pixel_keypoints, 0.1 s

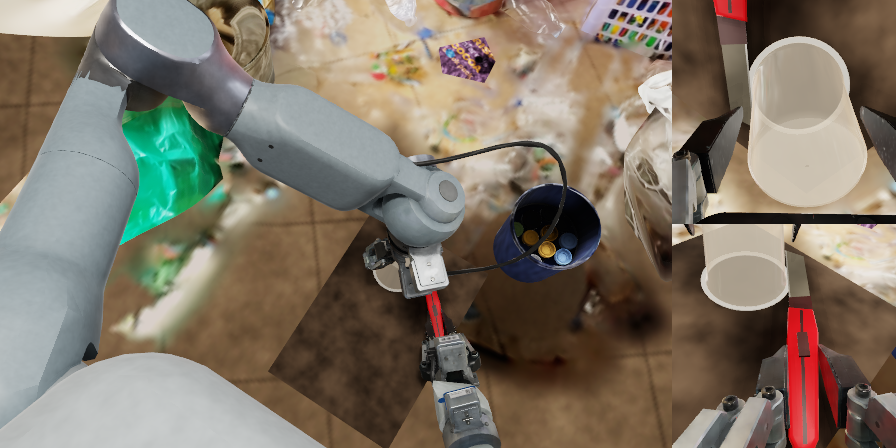R 166 152 1026, -8 -63 78, 97 -23 -8, 21. L 105 63 1025, 0 28 96, -98 20 -6, 76. Camera 1187, 0 -29 -96

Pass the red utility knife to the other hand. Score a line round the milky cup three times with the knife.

R615724500593638499605634501 L571530500540565500587551499
